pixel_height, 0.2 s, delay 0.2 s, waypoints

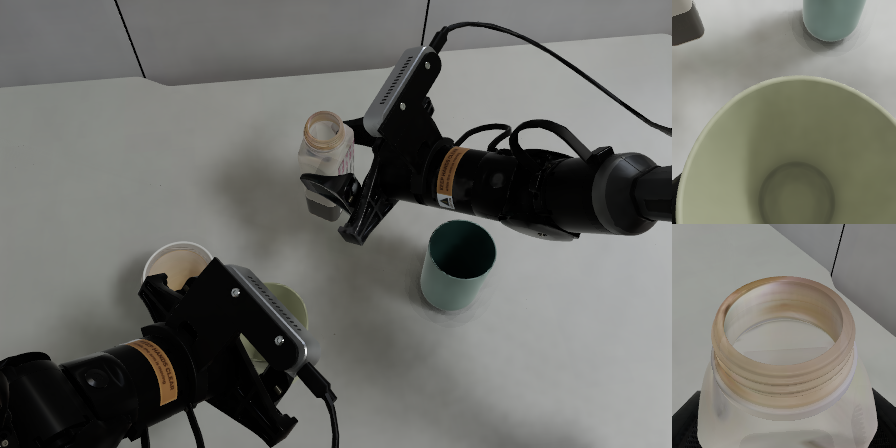R -6 531 372, -79 40 45, 46 -9 88, 58. L -57 523 183, 51 71 49, 69 1 -73, 68. Camera 704, 0 88 48, 100 0 0

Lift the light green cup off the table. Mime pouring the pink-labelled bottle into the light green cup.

R333183203517499499494 L261368183498509502494
